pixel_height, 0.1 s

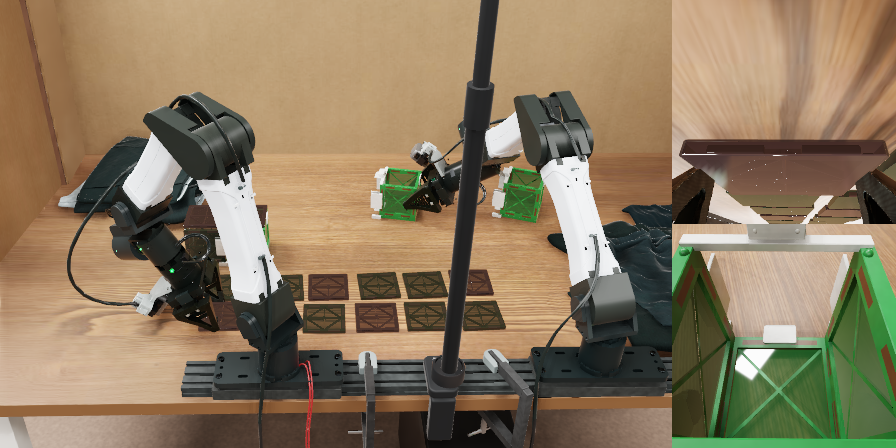R 161 821 1374, -82 54 19, 23 0 97, 78. L -211 845 1017, 49 87 1, -2 0 100, 74. Camera 862, 0 54 84, 100 0 0

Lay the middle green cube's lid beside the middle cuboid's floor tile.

R411195043501500501489 L217313016500499500494
